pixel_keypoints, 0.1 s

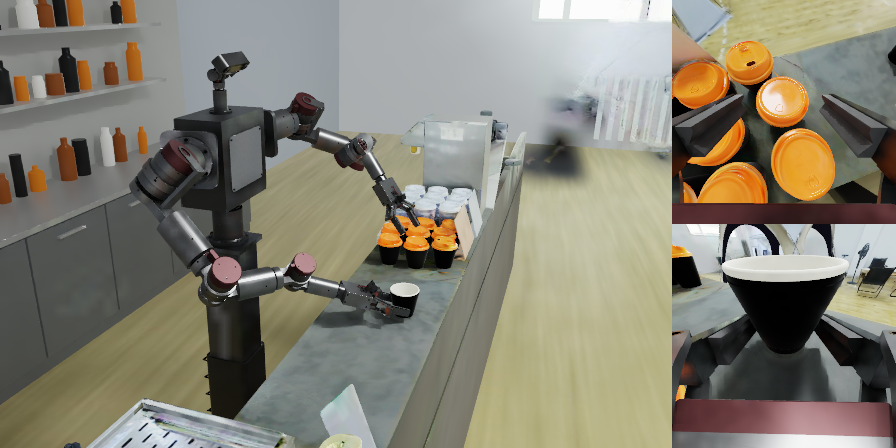R 200 244 1824, 92 25 31, 21 34 -92, 69. L 262 24 2140, 50 86 -11, -62 27 -74, 82. Camera 884, 0 -94 -34

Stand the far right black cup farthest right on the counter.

R527613485559618481568637485 L557466500566517498583503502
